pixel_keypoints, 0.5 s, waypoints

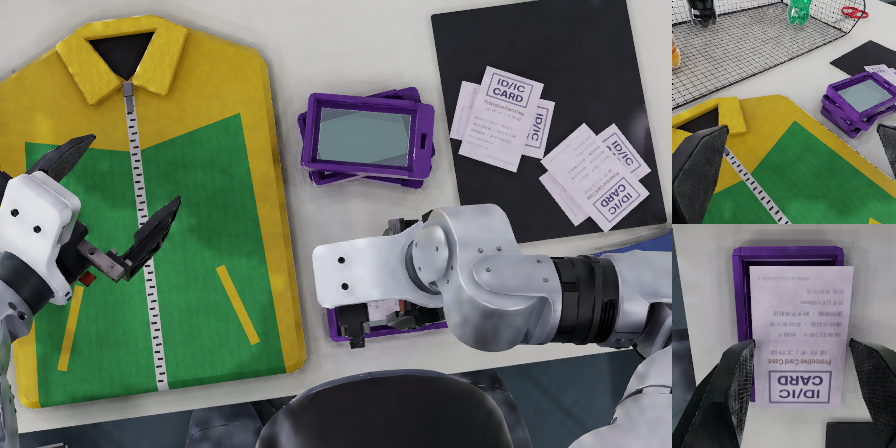R 47 52 950, -27 19 94, -13 -98 16, 52. L -160 -38 863, 58 -68 44, 81 56 -19, 82. Camera 987, 0 -15 -99

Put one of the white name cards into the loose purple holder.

R599576514556661513546557511 L185590500
